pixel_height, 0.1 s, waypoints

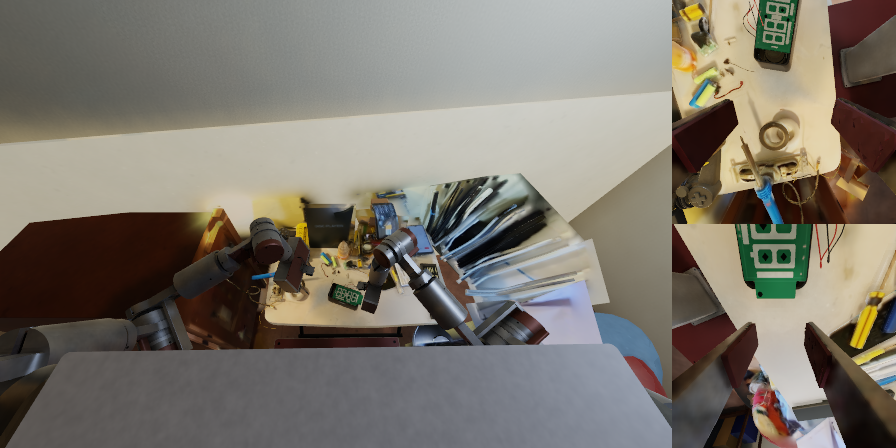R 122 813 289, 0 100 -1, 33 0 94, 40. L -102 754 329, 29 95 -6, -18 0 -98, 77. Base. Camera 890, 0 79 61, 100 0 0

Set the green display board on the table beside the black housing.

R363297077500502500507 L307281136500500500499 B500500500
